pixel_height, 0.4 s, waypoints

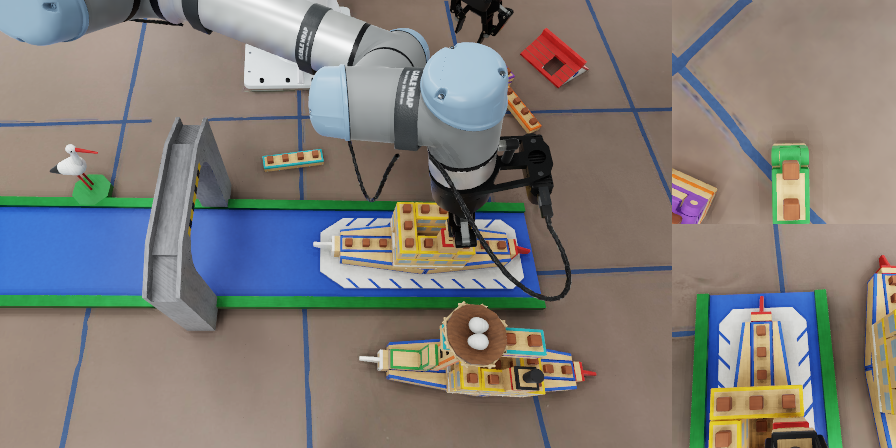R 216 591 276, 28 96 -1, -1 -1 -100, 31. L 348 717 835, 1 100 0, -77 1 64, 57. Camera 791, 4 91 42, 100 -5 0

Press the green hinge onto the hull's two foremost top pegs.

R458229191500500499470 L464045053500500500501
